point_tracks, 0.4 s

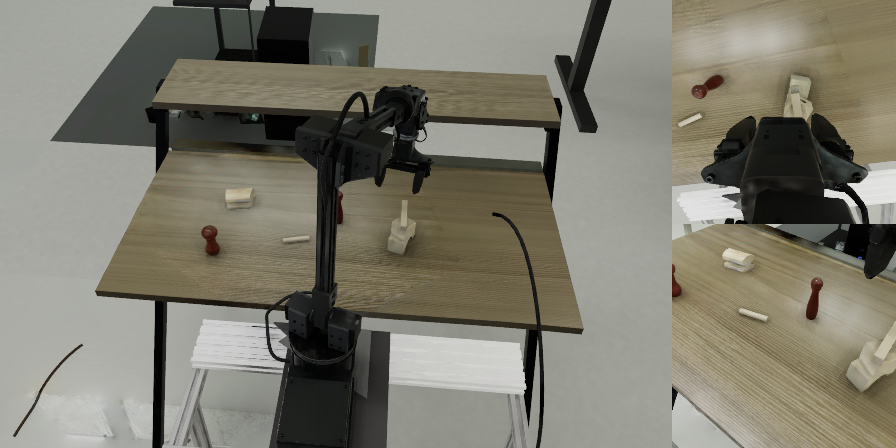R 105 -71 1017, -4 75 66, 96 21 -18, 51. Camera 772, 0 -73 -68
0: (407.3, 119.7, 0.938)
1: (378.2, 177.3, 1.023)
2: (419.3, 185.8, 1.011)

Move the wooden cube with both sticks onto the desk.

0: (410.6, 142.5, 0.941)
1: (387.3, 191.9, 1.040)
2: (421.1, 210.0, 1.006)
